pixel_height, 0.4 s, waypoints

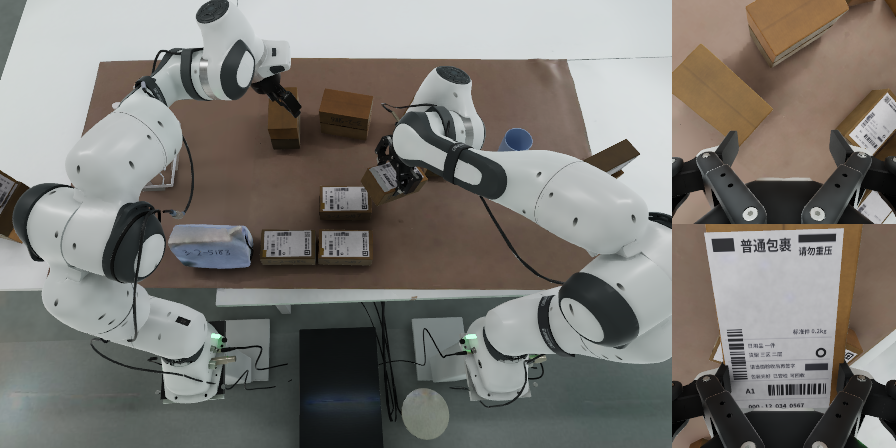R 119 966 501, -29 94 -17, 48 -1 -87, 79. L -140 910 692, 28 96 7, 69 -15 -70, 88. Camera 1135, -1 93 37, 100 1 0

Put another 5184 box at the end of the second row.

R394186135506538472459 L281101198484460499501
